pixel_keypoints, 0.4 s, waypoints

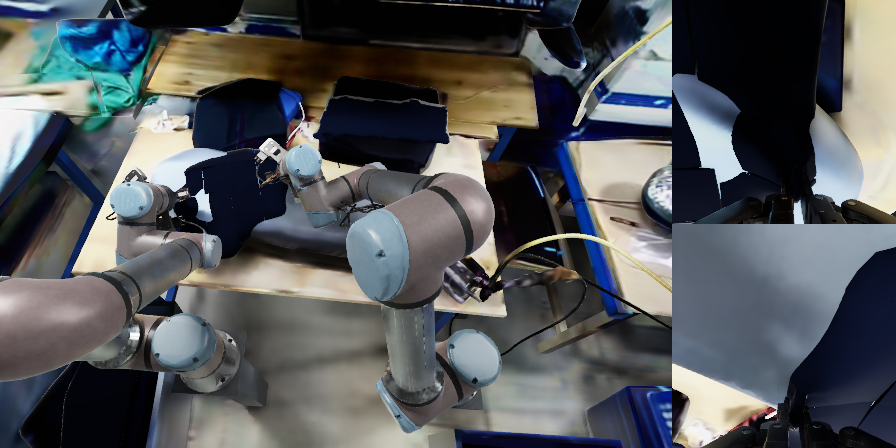R -157 -148 1144, -29 -3 96, -92 28 -27, 11. L -462 -73 1090, -13 -8 99, -96 28 -10, 9. Camera 1041, 2 -51 -86

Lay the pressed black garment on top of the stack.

R454418492450424492444425494 L326460493336461494343458493
